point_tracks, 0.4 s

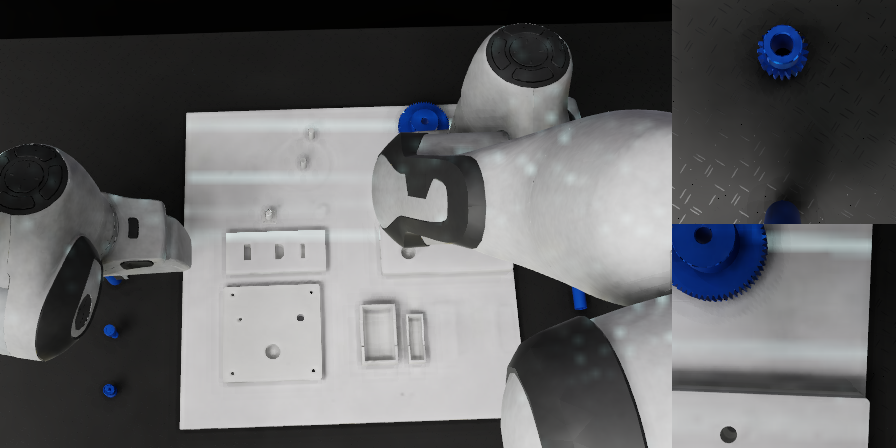R 156 -48 1000, -1 33 95, 100 -7 3, 52. L -256 53 1003, 0 32 95, 100 -6 2, 15. Camera 1006, 0 -33 -95
0: (493.7, 136.5, 0.887)
1: (443.4, 183.5, 0.999)
2: (506.9, 179.1, 1.001)
10: (79.4, 238.4, 0.890)
11: (124.0, 270.0, 1.004)
12: (93.0, 272.0, 1.003)

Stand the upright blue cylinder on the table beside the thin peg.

0: (459.3, 98.2, 0.902)
1: (414.3, 149.1, 1.014)
2: (477.2, 145.4, 1.016)
10: (79.9, 236.4, 0.893)
11: (121.3, 268.6, 1.007)
12: (95.9, 270.0, 1.006)
